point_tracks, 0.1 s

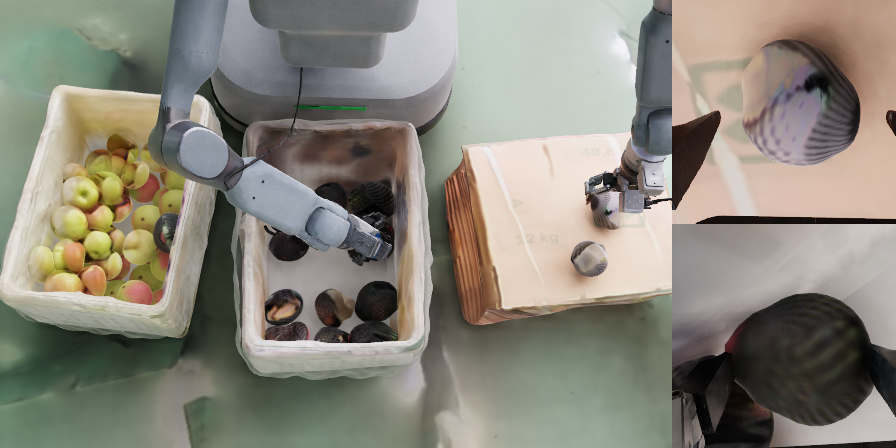R 99 42 1963, 41 13 90, -46 89 8, 78. L 581 -40 1816, -2 45 90, -100 -4 -1, 100. Camera 1924, 2 -34 -94
0: (359.4, 235.9, 1.854)
1: (389.3, 223.2, 1.959)
2: (369.5, 261.0, 1.967)
10: (628.7, 177.0, 1.708)
11: (581.7, 203.8, 1.815)
12: (638.4, 206.2, 1.816)

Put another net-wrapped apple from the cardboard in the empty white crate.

0: (360.5, 233.1, 1.858)
1: (389.7, 221.5, 1.963)
2: (371.4, 257.0, 1.970)
10: (628.0, 178.3, 1.713)
11: (581.4, 204.8, 1.821)
12: (638.1, 207.1, 1.821)
